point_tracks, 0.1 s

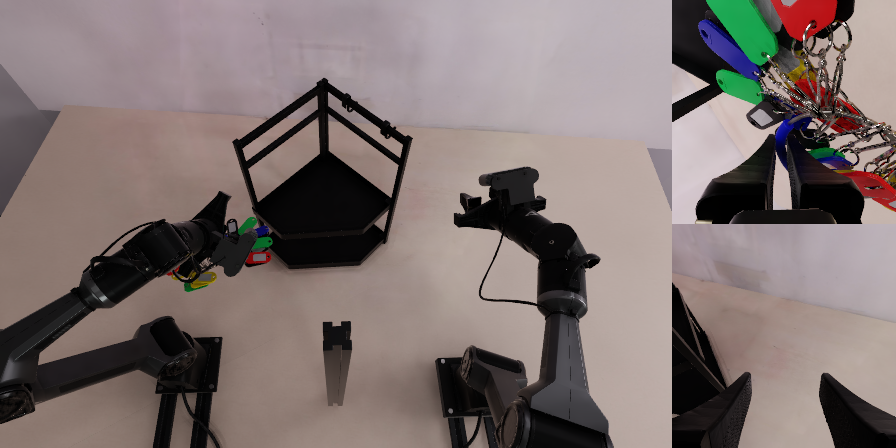R 272 -52 777, -20 -42 89, 97 -19 13, 53. L -231 14 796, 1 -7 100, -48 88 7, 8. Camera 911, 1 -50 -87
0: (517.2, 222.5, 0.671)
1: (461.5, 200.0, 0.772)
2: (497.4, 192.8, 0.782)
10: (195.4, 237.8, 0.677)
11: (213.6, 237.6, 0.797)
12: (220.2, 225.1, 0.795)

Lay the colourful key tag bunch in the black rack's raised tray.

0: (517.2, 222.6, 0.671)
1: (461.4, 200.0, 0.772)
2: (497.5, 192.8, 0.782)
10: (232.4, 222.1, 0.660)
11: (253.3, 223.9, 0.780)
12: (259.2, 215.4, 0.778)
